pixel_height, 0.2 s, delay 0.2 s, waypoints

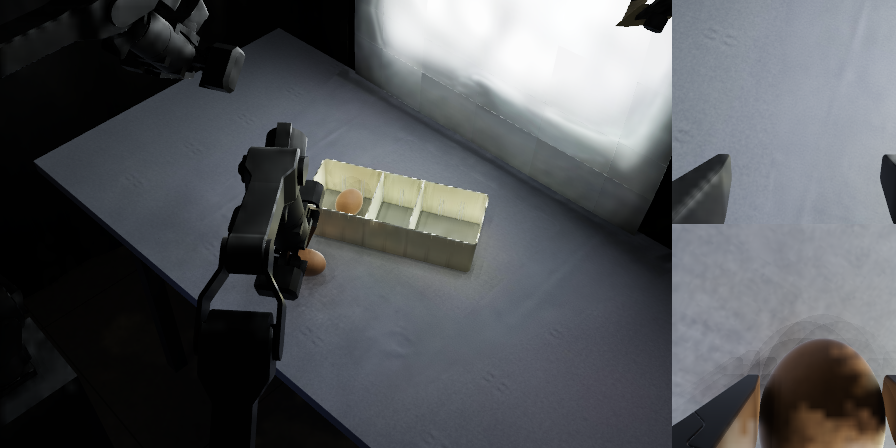R -56 792 685, 10 97 23, 20 -25 95, 39. L -198 589 873, 31 78 54, 91 -6 -42, 52. Camera 830, 0 72 69, 100 0 0

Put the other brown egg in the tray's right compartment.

R299249062504511504495 L204077241501500501502
